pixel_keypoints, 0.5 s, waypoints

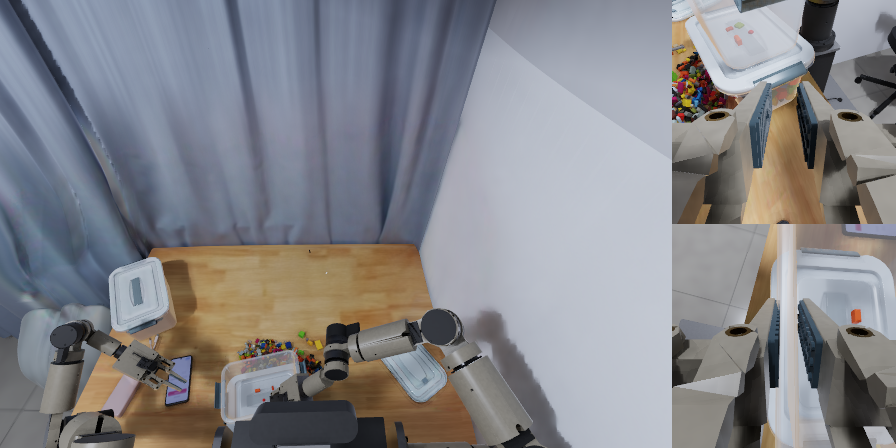R -187 524 900, -60 60 52, -23 -76 61, 10. L -467 476 963, 79 58 20, -33 67 -66, 16. Camera 1258, 2 -70 -71

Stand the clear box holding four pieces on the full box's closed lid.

R456759502435794497433766508 L308708500340749497349727503
